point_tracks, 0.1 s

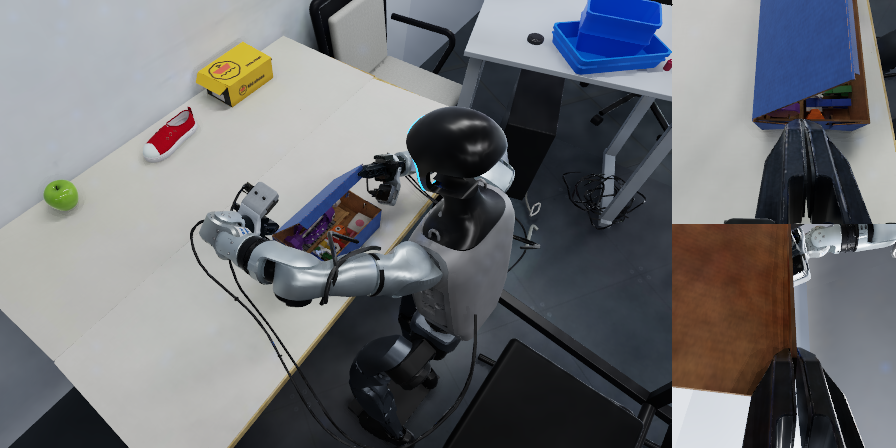R 57 -115 1050, -74 23 -63, 67 16 -72, 2. L -125 6 946, 45 -2 90, 78 51 -38, 0. Camera 958, 0 -59 -81
0: (395.7, 165.3, 1.126)
1: (357.5, 172.9, 1.058)
2: (364.5, 173.7, 1.042)
10: (237.6, 228.3, 0.839)
11: (278.5, 229.3, 0.942)
12: (271.4, 224.3, 0.950)

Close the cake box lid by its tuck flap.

0: (396.7, 166.6, 1.127)
1: (356.6, 174.7, 1.065)
2: (368.0, 175.9, 1.038)
10: (248.6, 218.6, 0.851)
11: (287.7, 220.5, 0.955)
12: (280.6, 215.7, 0.962)
